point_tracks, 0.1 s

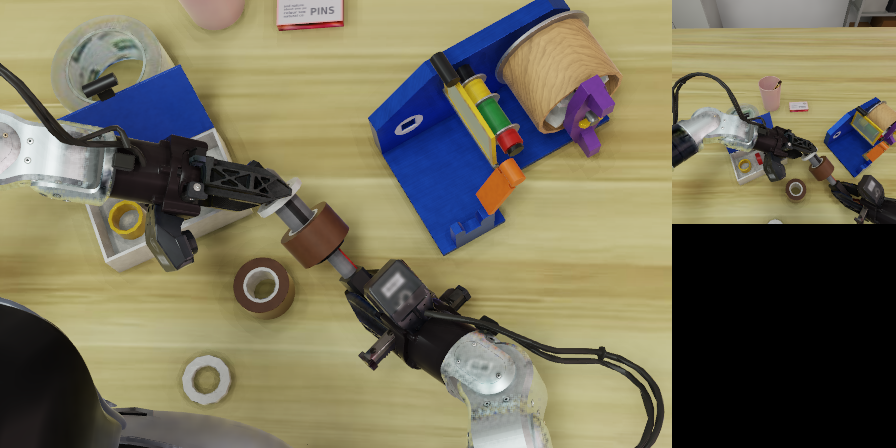R 25 56 849, -58 -38 72, -70 69 -19, 20. L -57 -25 822, 91 15 40, 41 -9 -91, 45. Camera 877, -14 -30 -94
0: (456.4, 354.9, 0.762)
1: (380.2, 272.3, 0.853)
2: (348.4, 304.8, 0.845)
10: (126.0, 170.0, 0.774)
11: (281.9, 189.3, 0.792)
12: (254.8, 198.5, 0.851)

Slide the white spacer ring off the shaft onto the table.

0: (456.7, 354.6, 0.762)
1: (372.6, 280.1, 0.851)
2: (356.6, 296.4, 0.847)
10: (103.1, 145.9, 0.769)
11: (259.9, 165.3, 0.789)
12: (235.6, 176.1, 0.845)
